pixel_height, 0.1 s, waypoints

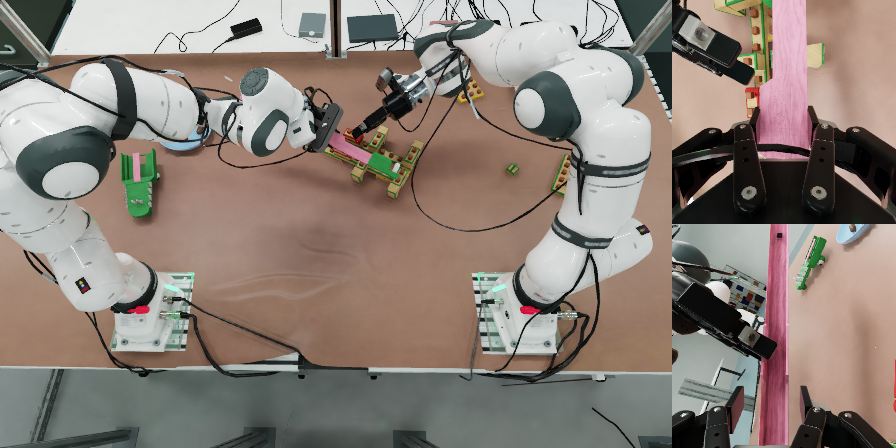R 40 883 698, -83 26 -49, -1 87 49, 55. L -30 881 680, 44 87 24, -46 45 -77, 43. Camera 1087, -2 91 42, 100 2 0

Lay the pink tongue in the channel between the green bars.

R349136199500504502499 L332138206500500500460
